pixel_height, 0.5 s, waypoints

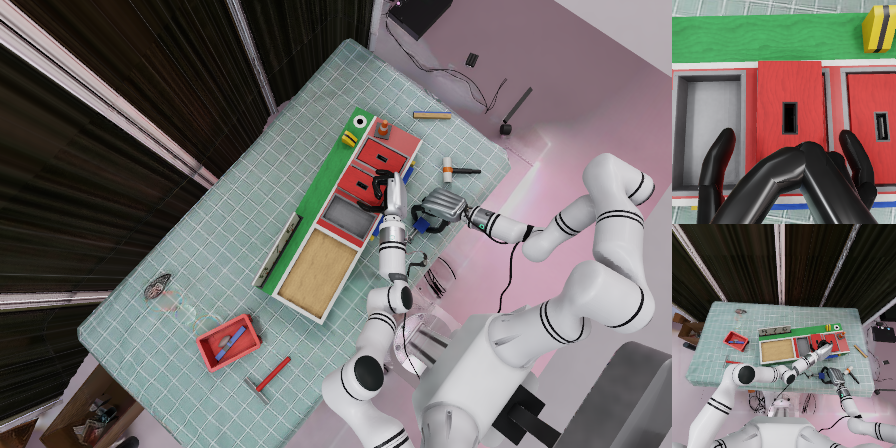R 231 1106 169, -52 68 -52, -72 -2 69, 35, tips -24 90 124, -43 117 151, -31 77 82, -45 76 74, -65 69 67. L 73 984 241, -43 86 25, 51 0 86, 84, tips 26 78 135, 43 150 147, 39 79 96, 49 70 65, 58 73 48. Camera 1123, -1 99 15, 100 1 0

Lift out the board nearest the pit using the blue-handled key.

R423226011499499499465t500500500i500499500l500500500 L369189139500500500505t500500500i500499500r500500500
